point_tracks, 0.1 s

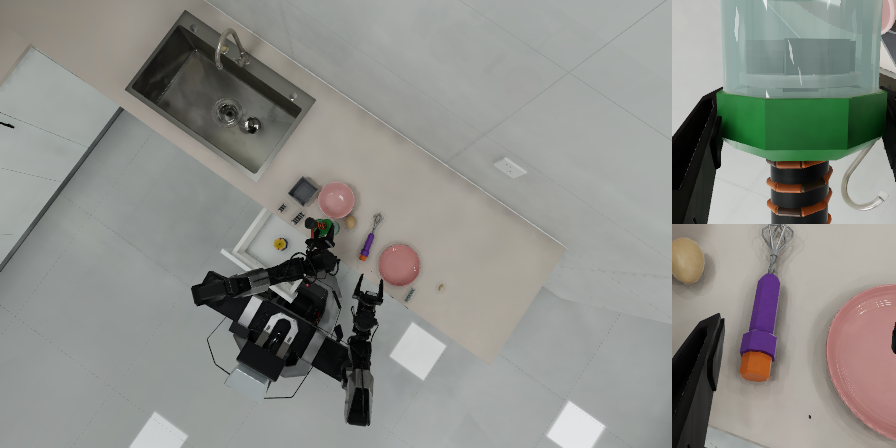R 130 200 1271, 25 -87 43, 96 26 -2, 64. L -38 13 1319, 27 -78 56, -80 14 58, 57. Camera 1478, 0 -6 -100
0: (364.7, 311.2, 1.220)
1: (360.4, 275.9, 1.272)
2: (382.9, 282.1, 1.270)
10: (316.3, 253.9, 1.251)
11: (318.2, 228.9, 1.341)
12: (334.2, 226.2, 1.296)

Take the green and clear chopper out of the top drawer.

0: (364.6, 311.2, 1.220)
1: (360.4, 275.9, 1.272)
2: (382.7, 282.0, 1.270)
10: (321.1, 259.5, 1.284)
11: (325.4, 233.2, 1.359)
12: (333.8, 233.4, 1.345)
